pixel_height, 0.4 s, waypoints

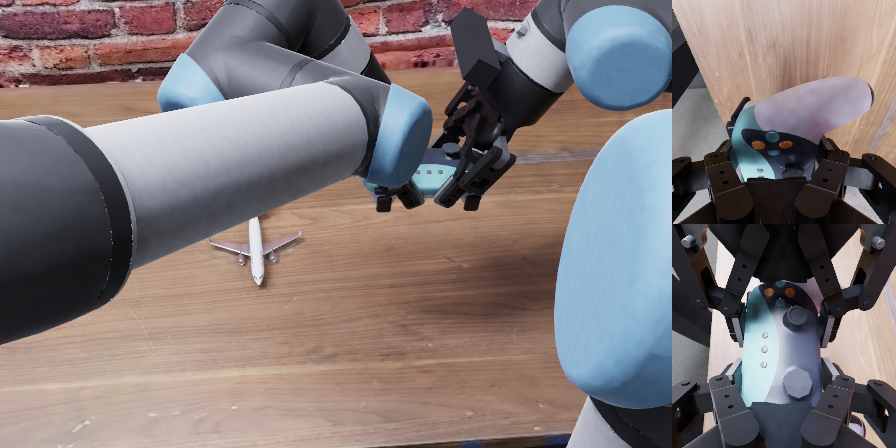R 115 594 678, -50 86 -2, -3 0 100, 64. L 77 596 678, 50 87 1, -3 0 100, 64. Camera 845, 0 70 71, 100 0 0

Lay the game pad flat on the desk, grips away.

R485124315502497500521 L408174250500500500460
